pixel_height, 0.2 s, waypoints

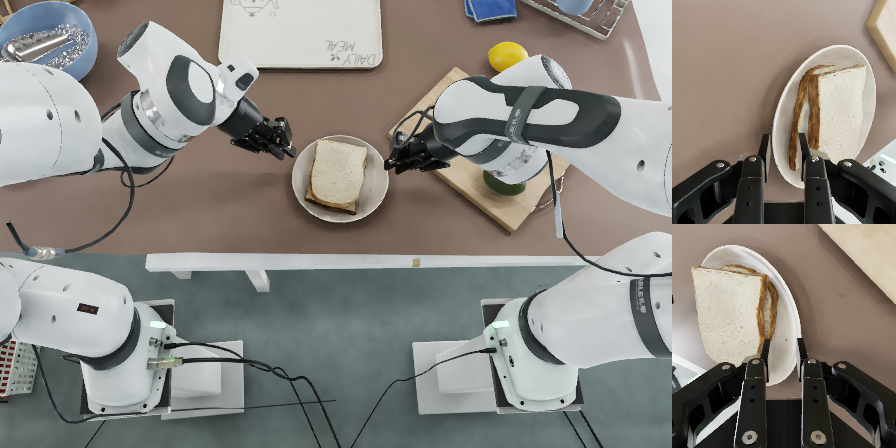R 129 829 437, -55 83 3, 83 55 -4, 26. L -86 830 467, 57 82 -7, 81 -58 -14, 26. Camera 901, 2 93 36, 100 -2 0

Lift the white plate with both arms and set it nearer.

R407160120500503501499 L277145118498501502499
